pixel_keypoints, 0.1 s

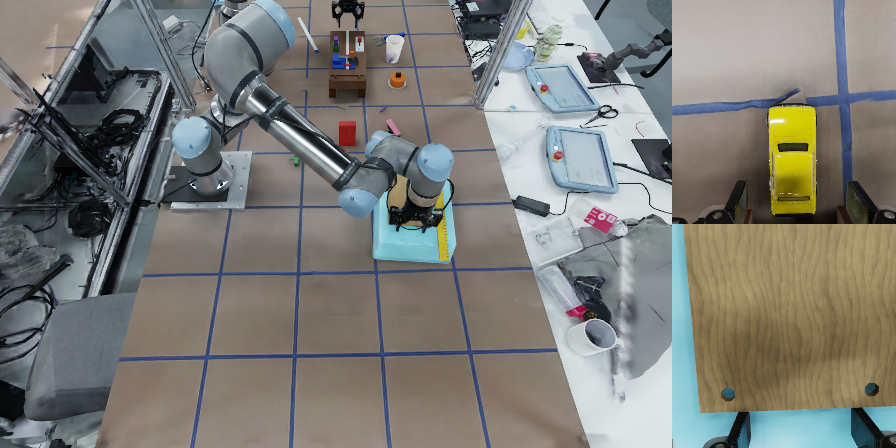R 217 14 1012, 1 49 87, 100 6 -4, 71. L 52 -891 1559, 1 49 87, 100 4 -4, 70. Camera 997, -1 -49 -87

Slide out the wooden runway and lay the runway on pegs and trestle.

R582470503559502503587504503 L512163500522206500501205500
